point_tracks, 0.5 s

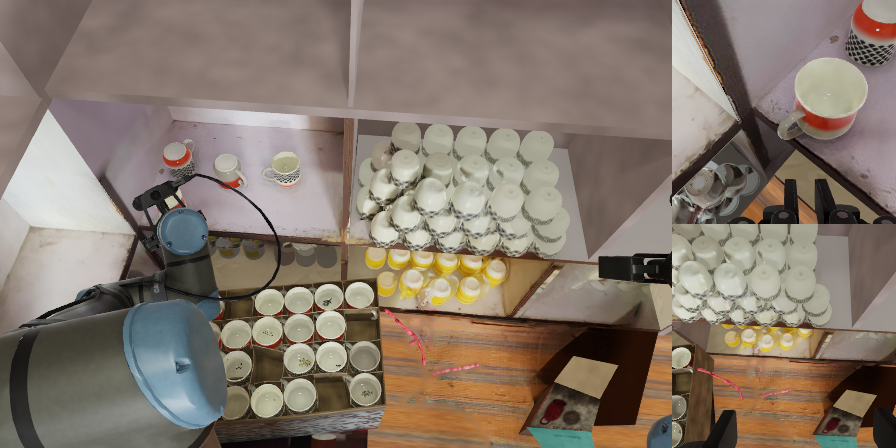R 399 56 661, 2 4 100, 100 1 -2, 88. L -354 13 1082, -36 -1 93, 81 -50 31, 15. Camera 1027, 0 -51 -86
0: (701.7, 270.8, 0.541)
1: (596.0, 265.5, 0.662)
2: (677.9, 266.4, 0.660)
10: (176.4, 231.6, 0.970)
11: (180.1, 226.1, 1.087)
12: (165.4, 234.2, 1.076)

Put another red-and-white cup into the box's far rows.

10: (171.6, 209.3, 0.988)
11: (179.3, 203.8, 1.106)
12: (164.2, 210.3, 1.097)
